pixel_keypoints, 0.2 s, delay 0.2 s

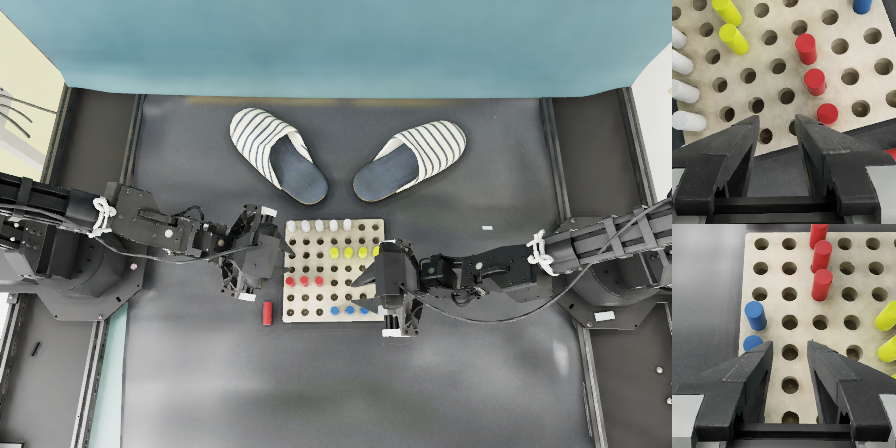R 40 117 716, -76 21 62, -1 -95 30, 21. L -89 63 735, 65 23 72, -23 97 -10, 22. Camera 783, -1 -30 -95

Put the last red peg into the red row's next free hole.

R597568535537601536537563537 L393582436429605480448575464
